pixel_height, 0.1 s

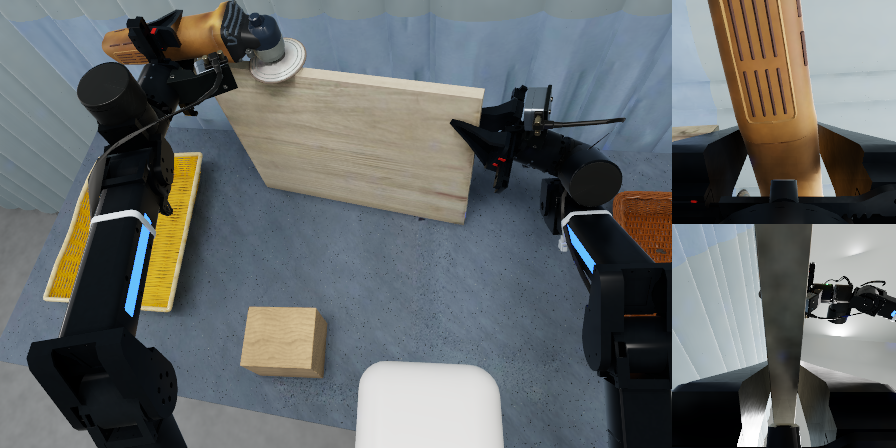R 79 567 431, -89 -35 28, -30 -1 -95, 17. L -298 452 548, 18 1 98, 6 -100 0, 52. Camera 881, -15 88 44, 99 17 0

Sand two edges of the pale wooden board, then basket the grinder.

R461119315498500499483 L132027439503488498454
